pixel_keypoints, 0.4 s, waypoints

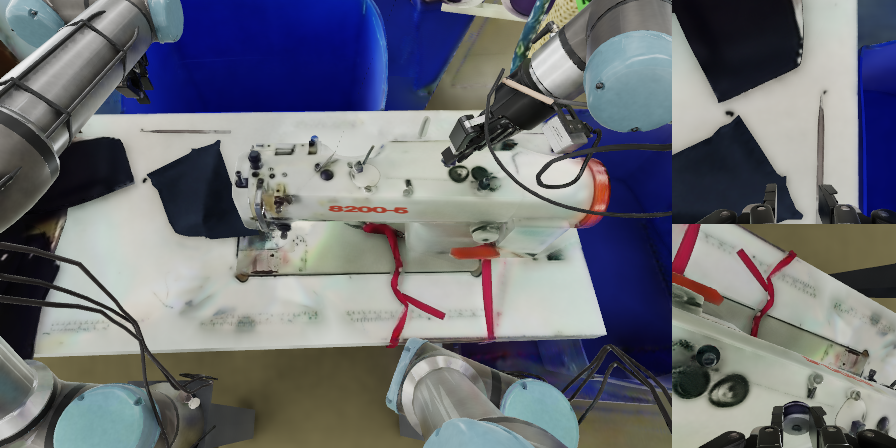R 188 -110 634, -44 40 81, -83 17 -54, 22. L -406 -280 859, -2 44 90, -2 -90 44, 34. Camera 851, 2 -44 -90

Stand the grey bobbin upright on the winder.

R594361530551401528544411549 L284233500313288502308320498
